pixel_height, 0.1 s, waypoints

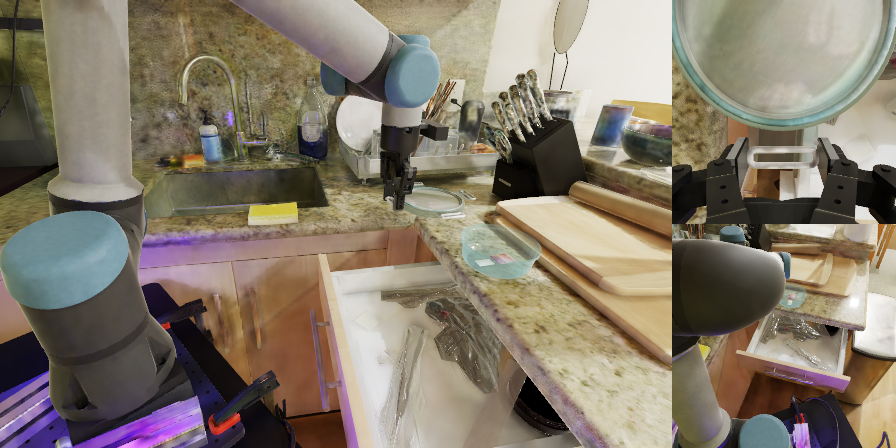R 124 278 657, -1 100 -1, 23 -1 -97, 47. Camera 513, 0 46 89, 100 0 0

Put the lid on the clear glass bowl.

R437200255500503500460
